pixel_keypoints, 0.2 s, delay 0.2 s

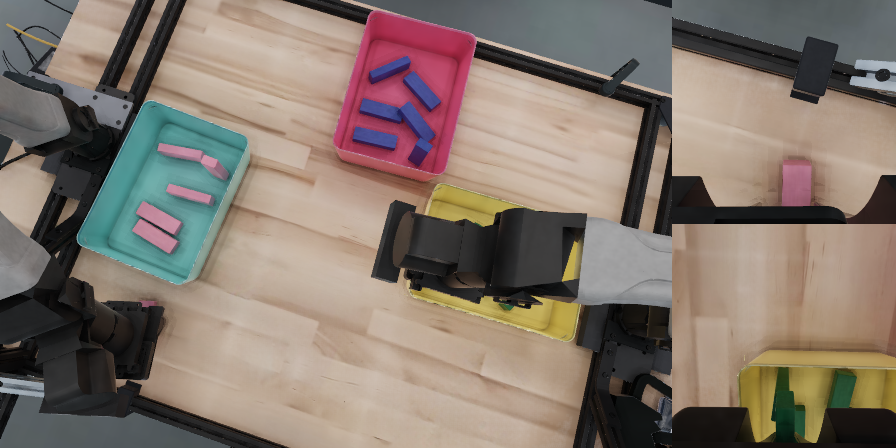R 173 75 610, -14 15 98, 27 -94 19, 12. L -297 152 675, 0 45 89, -100 -4 2, 45. Camera 710, 0 -17 -99

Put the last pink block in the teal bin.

R653570562616583554619564550 L277612504289643503333647503
